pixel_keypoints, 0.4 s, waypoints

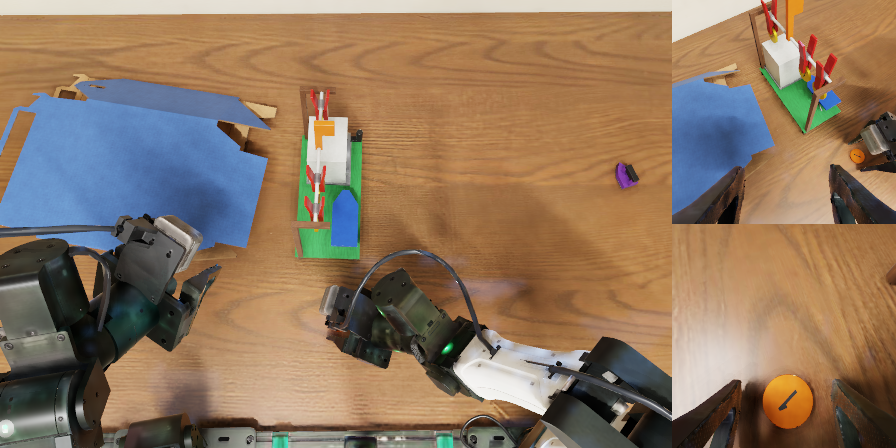R 6 150 864, -68 3 74, 29 -91 31, 53. L -159 42 625, 42 -43 80, 84 53 -16, 50. Camera 883, 0 -32 -95

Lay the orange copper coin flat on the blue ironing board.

R563658505498679506510616505 L281654511384589508339541509
